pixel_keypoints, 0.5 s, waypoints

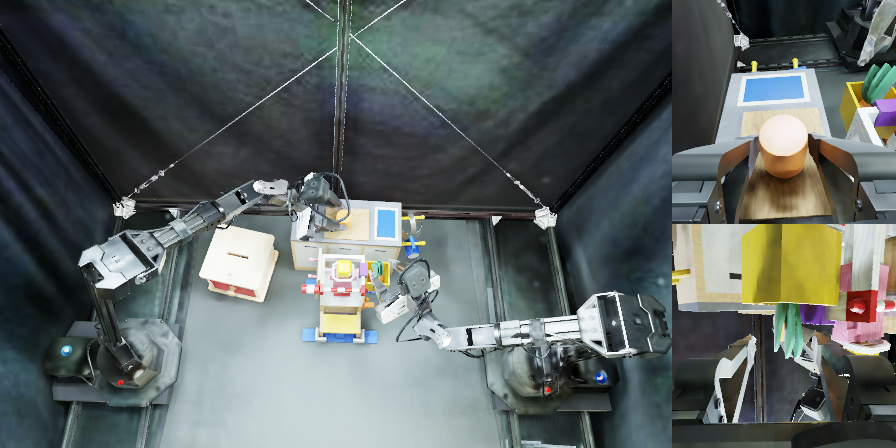R 102 98 1088, -54 -60 60, -83 48 -26, 46. L 18 -12 1136, 87 27 41, -10 91 -40, 35. Camera 1245, 2 -44 -90

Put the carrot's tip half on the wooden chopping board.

R579622500558554501532578499 L461475511506519508509477515
